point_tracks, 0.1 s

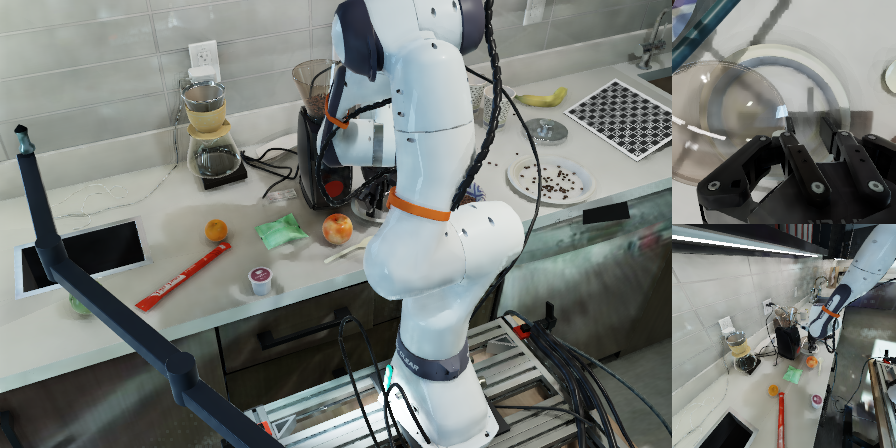R 93 -36 1531, -1 70 71, -58 58 -58, 32. Camera 966, 0 -77 -64
0: (376.8, 171.6, 1.446)
1: (380.0, 203.2, 1.546)
2: (368.4, 215.3, 1.516)

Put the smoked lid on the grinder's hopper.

0: (375.1, 173.7, 1.436)
1: (382.0, 201.3, 1.541)
2: (369.7, 215.8, 1.514)
